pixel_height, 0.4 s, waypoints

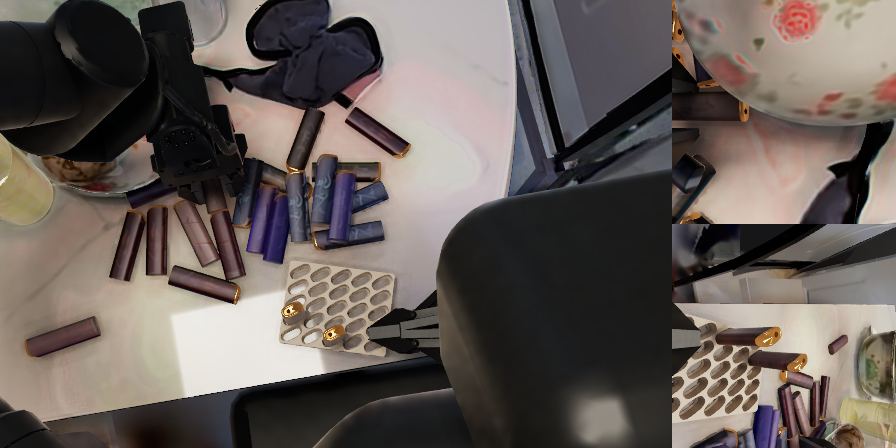R 53 844 79, -83 56 -4, -5 -1 100, 0. L -133 854 240, 4 99 -13, 97 0 24, 28. Camera 874, 0 97 22, 100 0 0

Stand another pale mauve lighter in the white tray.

R390335023499501498500 L211184019500499500499
